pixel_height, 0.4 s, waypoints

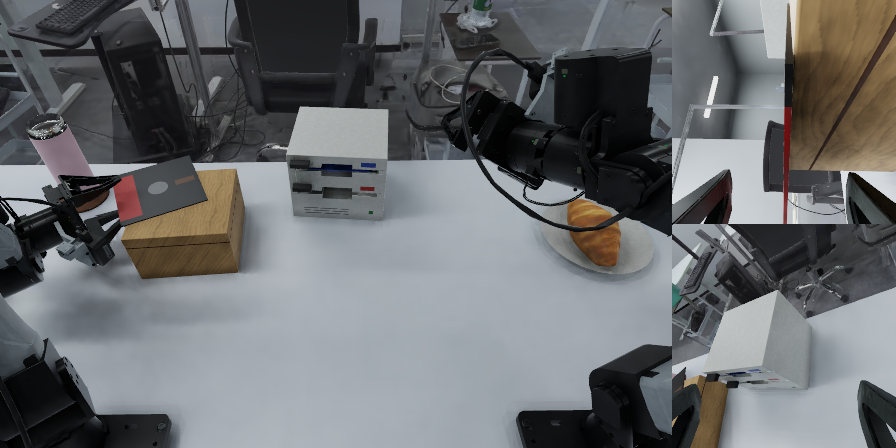R 179 330 486, -34 40 85, 83 55 8, 95. L -359 467 528, 77 1 64, 0 100 -2, 67. Camera 563, -1 71 70, 100 2 0

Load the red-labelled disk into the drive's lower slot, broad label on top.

R533117277511439454502 L119198095500500500499
